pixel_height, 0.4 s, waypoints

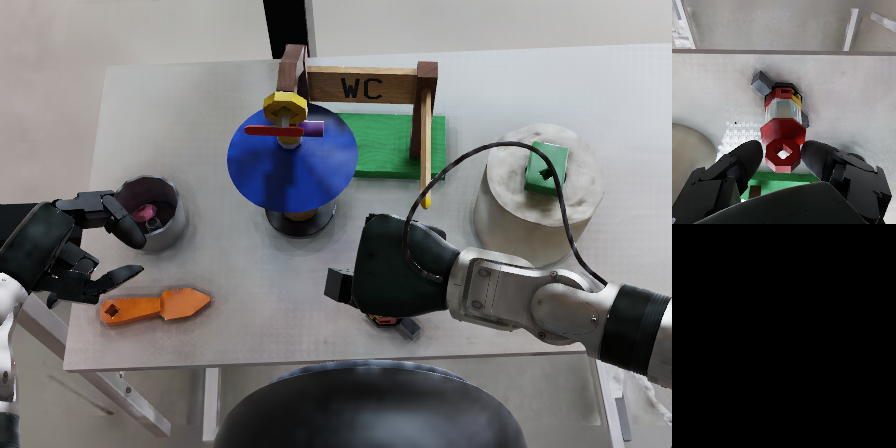R 29 680 287, -2 93 37, -100 0 -4, 32, tips -15 65 132, -15 105 129, -50 44 61. L -210 647 301, 96 27 1, -1 0 100, 19, tips 26 72 120, 29 98 125, 53 42 46. Camera 766, -3 89 46, 100 3 0

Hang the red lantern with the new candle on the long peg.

R388279087517500501507t500502500i500499500m500500500 L136256119500501501505t500501500i500499500
